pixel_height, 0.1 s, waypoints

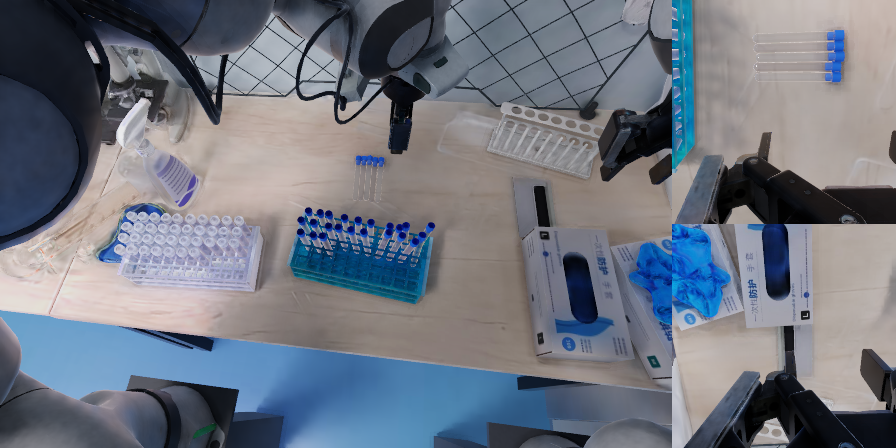R 342 420 261, 0 100 0, -99 0 11, 54. L 82 576 458, 0 100 0, 11 0 99, 88. Camera 718, -5 90 43, 100 6 0

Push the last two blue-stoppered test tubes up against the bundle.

R632173298500500500500 L396135142500501500500
